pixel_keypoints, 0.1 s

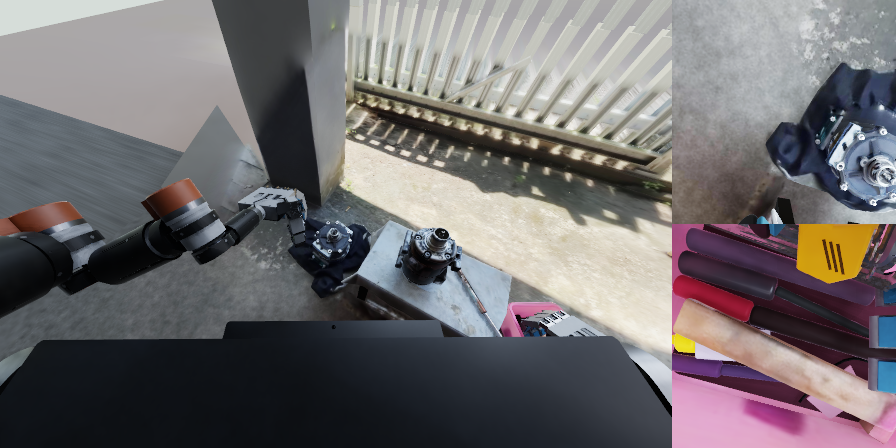R 677 428 747, 13 85 52, -27 53 -80, 72, tips -100 -54 143, -123 -145 145, -92 -157 141, -64 -173 138. L -123 27 675, 3 83 56, -32 -52 79, 110, tips -103 46 145, -138 176 141, -109 192 140, -76 202 139. Base. Camera 952, 0 -61 -79

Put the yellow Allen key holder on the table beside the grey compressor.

R720663494700675495712718496t500500500i500500500m500501500 L453459500455496505463535495t500501500i500500500m500500500r500500500 B500500500
